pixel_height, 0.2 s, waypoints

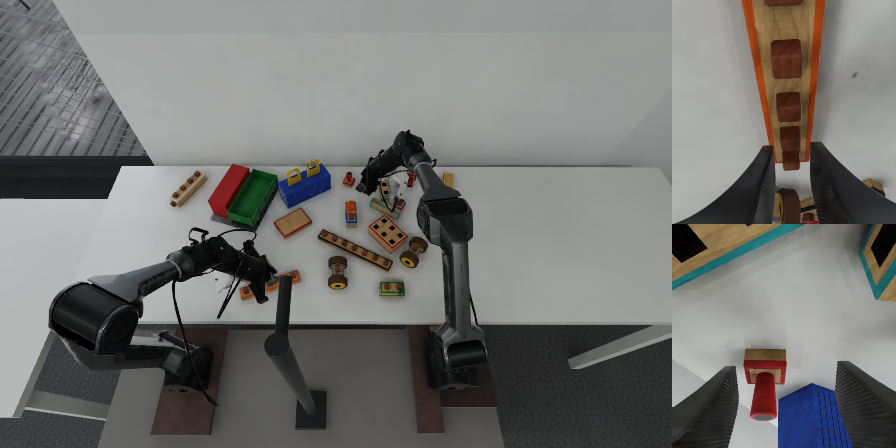R 86 838 698, -45 87 18, -34 2 -94, 55. L -159 833 381, 44 88 18, -34 -2 94, 18. Camera 889, 0 84 54, 100 0 0

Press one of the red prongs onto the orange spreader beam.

R361171078509507508501 L272276056500500500499
